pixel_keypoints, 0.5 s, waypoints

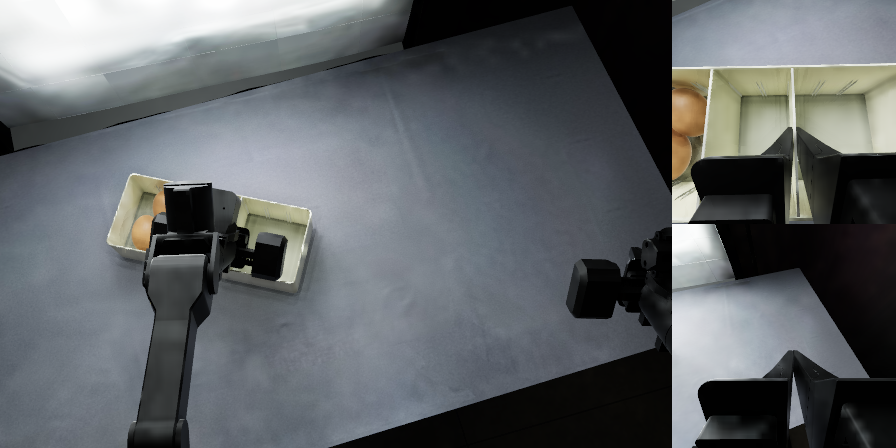R 340 37 729, 2 -47 88, 100 2 -1, 0. L -155 18 962, 11 -19 98, 98 19 -7, 1. Camera 974, 0 -33 -94

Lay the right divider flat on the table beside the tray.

R845644500789548500807549500 L357516388391488402380484402
